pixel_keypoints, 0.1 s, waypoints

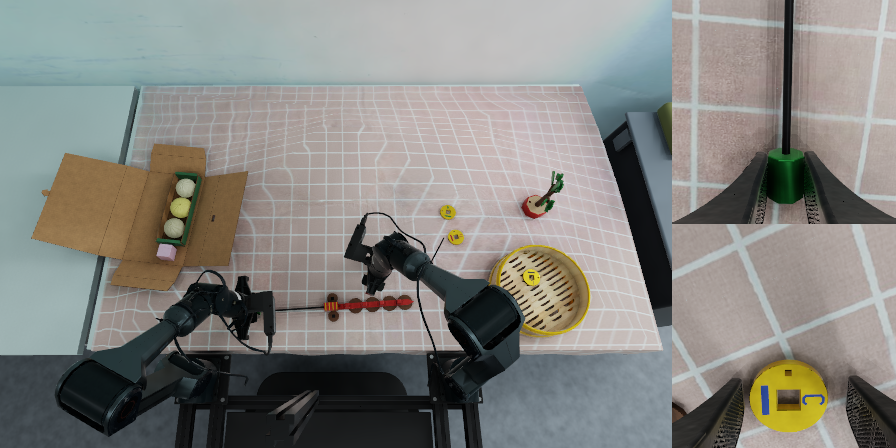R 101 124 1024, -5 32 95, 37 -88 31, 55. L -199 216 981, 22 33 92, 7 93 -35, 19. Camera 1016, 0 -35 -94

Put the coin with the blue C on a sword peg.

R547559502534597500545553503 L398621500420638503420623498
